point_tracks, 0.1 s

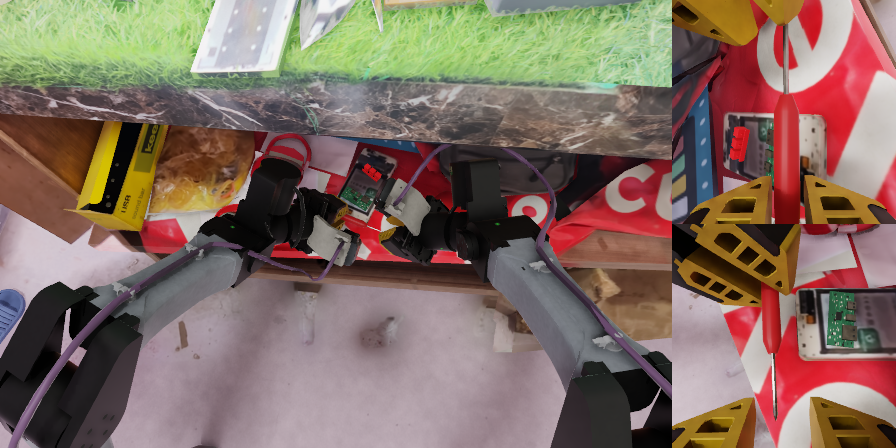R 88 7 724, -63 -3 78, 45 -83 33, 23. L 8 -15 752, 69 -12 71, -28 87 42, 12. Camera 760, 0 -37 -93
0: (449.5, 231.7, 0.631)
1: (383.7, 239.6, 0.717)
2: (394.4, 217.6, 0.731)
10: (286.4, 223.7, 0.666)
11: (337.9, 223.6, 0.758)
12: (343.3, 207.2, 0.745)

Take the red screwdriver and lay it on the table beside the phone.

0: (462.2, 240.8, 0.631)
1: (397.7, 238.4, 0.723)
2: (412.8, 219.2, 0.736)
10: (284.7, 224.0, 0.666)
11: (336.3, 223.0, 0.757)
12: (339.4, 212.5, 0.750)
